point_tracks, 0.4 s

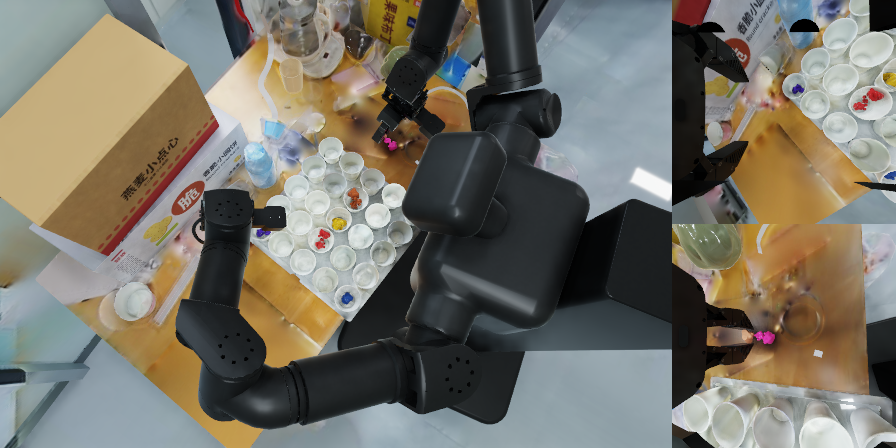R 133 -263 1286, -13 17 98, -63 75 -22, 28. L -266 57 1057, -31 30 90, 11 95 -28, 108. Camera 1184, 0 -28 -96
0: (392.1, 117.0, 1.169)
1: (386.6, 128.1, 1.291)
2: (376.7, 139.7, 1.281)
10: (229.7, 233.8, 0.949)
11: (225.9, 274.2, 1.039)
12: (224.1, 222.5, 1.075)

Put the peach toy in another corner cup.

0: (394.2, 108.1, 1.126)
1: (385.2, 123.9, 1.245)
2: (380.9, 128.9, 1.241)
10: (229.8, 233.7, 0.949)
11: (226.0, 274.1, 1.039)
12: (224.1, 222.4, 1.075)
